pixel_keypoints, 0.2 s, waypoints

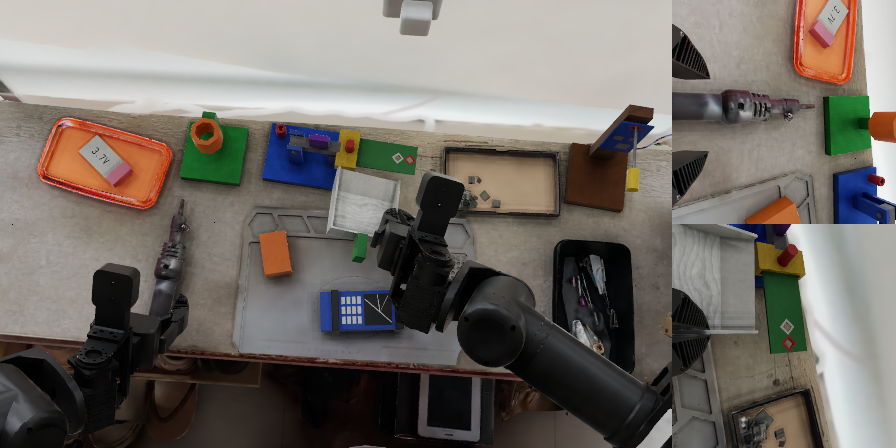R 89 -7 1112, -9 -36 93, 96 21 18, 3. L -258 107 1084, 11 -35 93, 98 19 -4, 60. Camera 1155, 0 -26 -97

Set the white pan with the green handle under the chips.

R571553512555499511567503509 L288669502346617503289603503
